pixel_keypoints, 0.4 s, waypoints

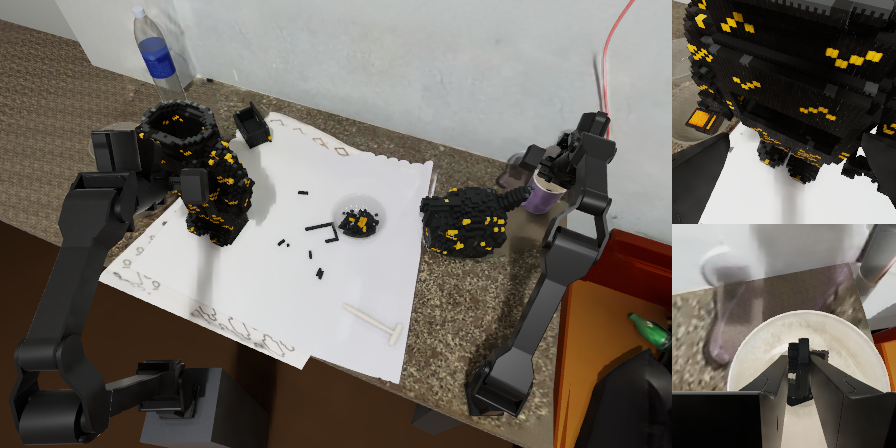R 568 -122 1007, 19 11 98, 85 48 -22, 10. L -325 -86 743, -2 -28 96, 100 0 3, 86. Camera 861, 1 -56 -83

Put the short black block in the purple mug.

R729416507707431506715437507 L307453500362435500308434500
